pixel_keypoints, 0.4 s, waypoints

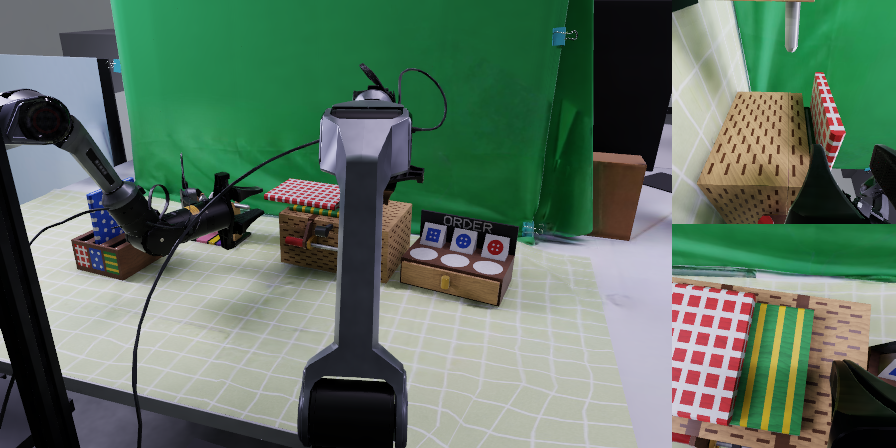R 92 -52 1003, 14 58 80, 96 11 -24, 0. L -155 -43 1029, 68 -29 67, 0 -92 -39, 38. Camera 490, 0 -92 -39

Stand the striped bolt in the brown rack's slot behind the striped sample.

L377490509428445510429482508
